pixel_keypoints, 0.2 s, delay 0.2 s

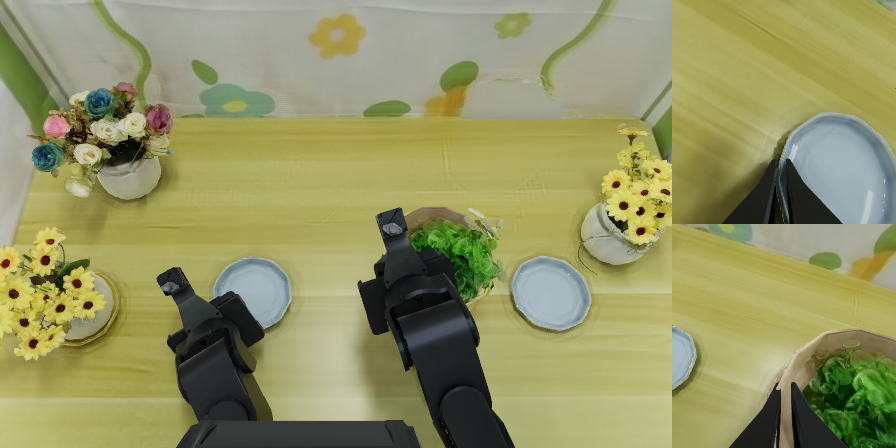R 67 45 686, -15 -37 92, 95 -31 4, 7. L -163 115 769, -20 -28 94, 85 -53 2, 7. Camera 757, 0 -47 -88

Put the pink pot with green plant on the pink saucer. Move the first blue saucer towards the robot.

R579636512544569512559561512 L381693507387626507375638507
